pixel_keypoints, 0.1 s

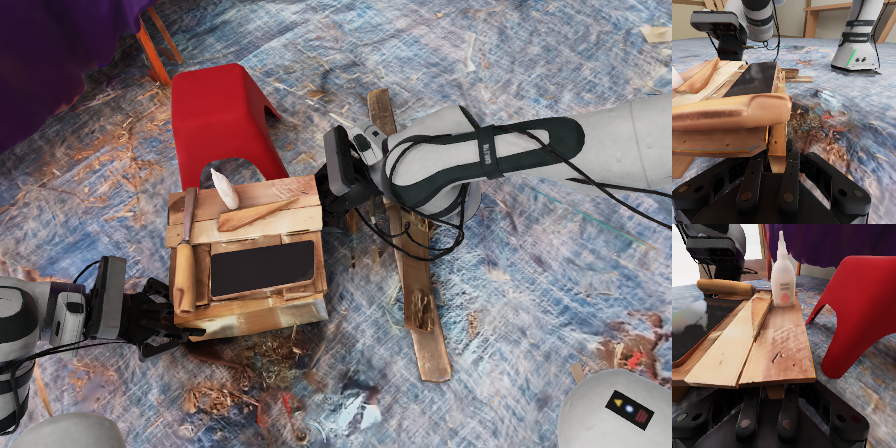R -66 -18 940, -79 39 48, -11 -86 50, 33. L -232 165 848, 86 17 48, 12 85 -51, 31. Camera 856, -8 -50 -86

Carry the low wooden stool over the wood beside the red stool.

R517450505468516500464466511 L286642507361682499362619513
